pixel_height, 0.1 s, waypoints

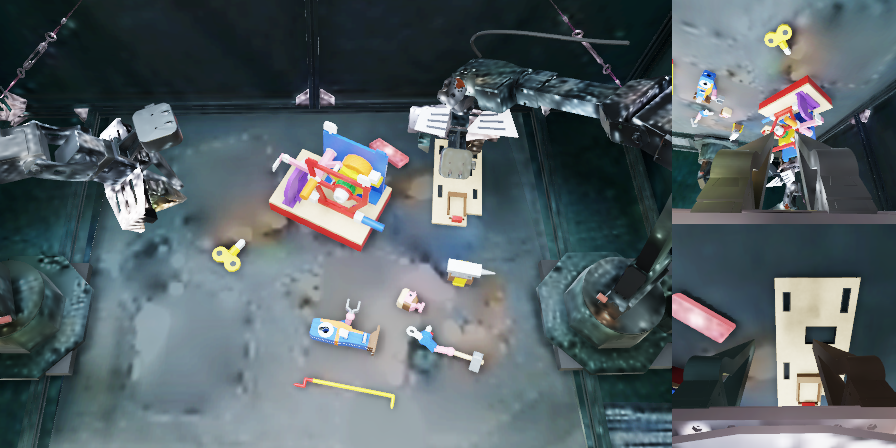R 203 905 610, -2 100 2, 99 2 -11, 55. L -213 726 419, 58 79 21, -36 1 93, 18. Camera 961, 1 89 45, 100 -1 0

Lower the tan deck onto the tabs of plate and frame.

R447155051498500498499 L178191236499500500499
